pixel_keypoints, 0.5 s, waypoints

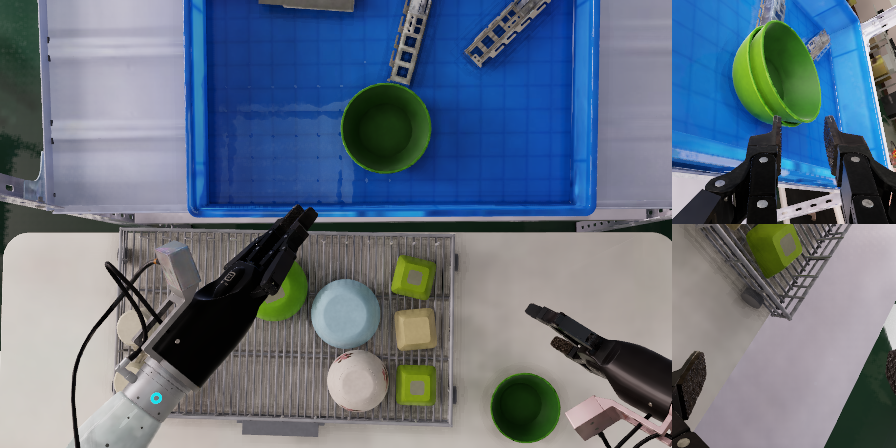R 297 146 1121, -58 -31 75, -53 -55 -64, 97. L -42 -10 944, 59 -76 28, 54 11 -84, 25. Camera 1366, -4 -7 -100

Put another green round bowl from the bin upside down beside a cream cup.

R770702500716676501685618499 L445476515511374532478352507
